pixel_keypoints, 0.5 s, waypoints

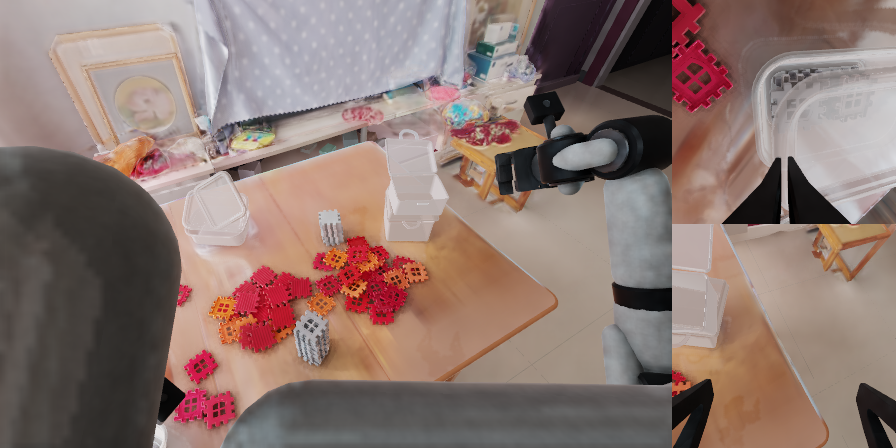R 339 -93 592, 14 -5 99, 98 -15 -15, 89. L -322 289 515, -10 85 51, -38 44 -81, 4. Base. Camera 681, 0 -69 -72

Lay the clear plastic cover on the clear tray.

R724410500657431500721415499 L277701503290783506301767499 B500500500
